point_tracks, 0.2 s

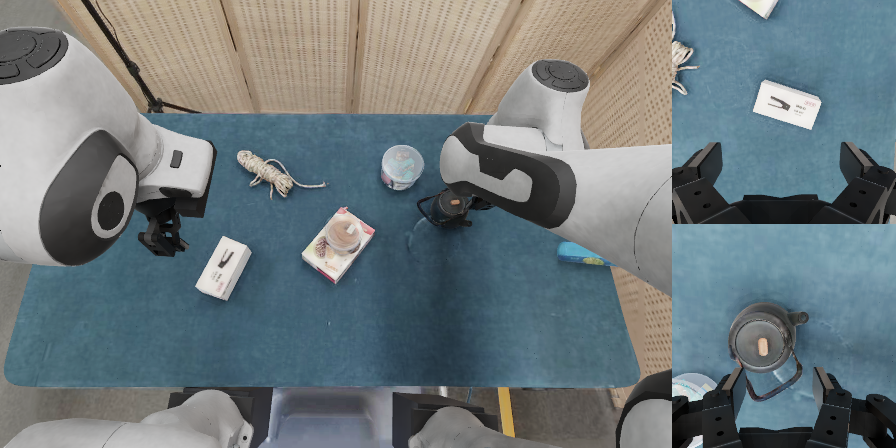R 282 -68 760, 0 37 93, 7 93 -37, 50. L -231 -10 566, -1 34 94, -7 94 -34, 85. Camera 851, 1 -36 -93
0: (493.4, 161.2, 0.649)
1: (467.0, 176.8, 0.773)
2: (473.8, 206.6, 0.748)
10: (151.8, 183.2, 0.453)
11: (180.3, 250.1, 0.548)
12: (194.6, 187.4, 0.584)

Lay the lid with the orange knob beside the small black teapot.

0: (489.6, 163.3, 0.666)
1: (464.2, 178.1, 0.791)
2: (470.9, 207.3, 0.765)
